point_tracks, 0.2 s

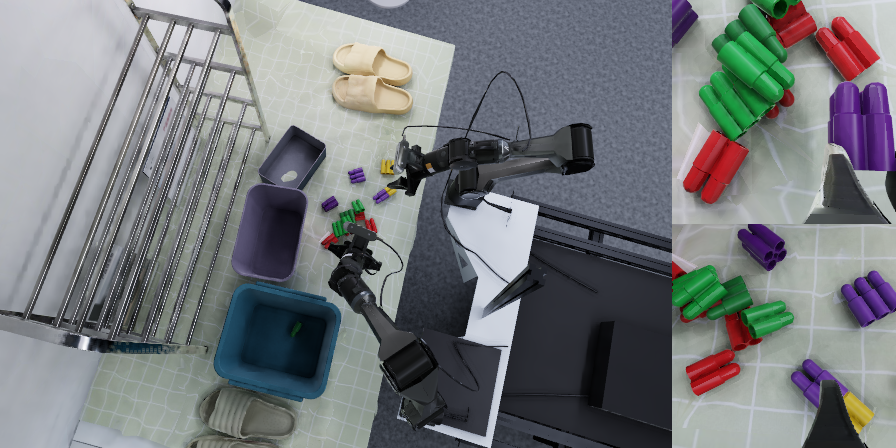R 158 -130 1281, -62 16 77, 17 -93 33, 45. L 63 64 1271, 19 -24 95, 92 38 -9, 28. Camera 1309, 0 -26 -97
0: (427.7, 165.5, 1.188)
1: (392.4, 187.4, 1.270)
2: (395.6, 165.9, 1.292)
10: (352.0, 261.9, 1.156)
11: (367.3, 251.1, 1.268)
12: (351.0, 244.3, 1.273)

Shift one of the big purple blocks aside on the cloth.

0: (427.8, 165.4, 1.188)
1: (392.5, 187.4, 1.270)
2: (395.6, 165.9, 1.292)
10: (350.0, 268.0, 1.183)
11: (364.5, 258.9, 1.294)
12: (358.4, 254.9, 1.297)
